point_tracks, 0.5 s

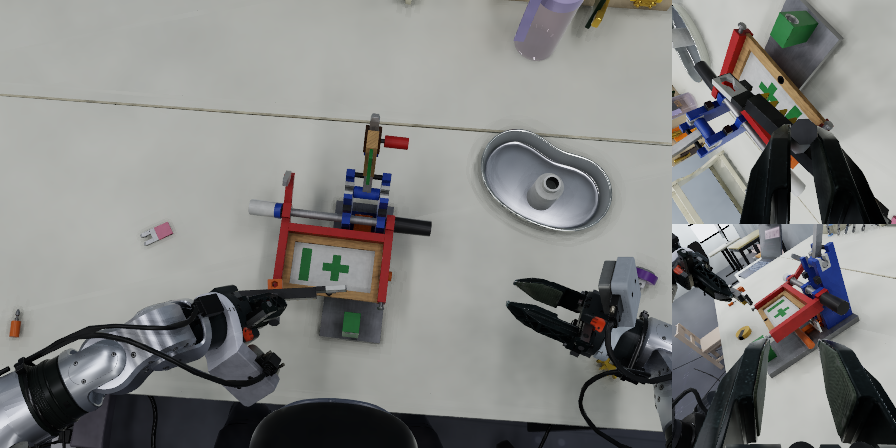R 200 79 794, -90 -37 22, 42 -61 67, 31. L -68 93 809, 56 -7 83, -69 52 51, 12. Camera 925, 0 -29 -96
0: (630.2, 341.1, 0.767)
1: (514.5, 312.7, 0.777)
2: (526.1, 280.8, 0.811)
10: (197.1, 327.7, 0.710)
11: (265.7, 314.4, 0.817)
12: (284.2, 301.2, 0.801)

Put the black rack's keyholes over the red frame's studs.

0: (630.2, 341.1, 0.767)
1: (514.5, 313.0, 0.776)
2: (526.3, 280.5, 0.811)
10: (232.0, 338.8, 0.734)
11: (296.9, 327.2, 0.839)
12: (309.5, 320.8, 0.829)
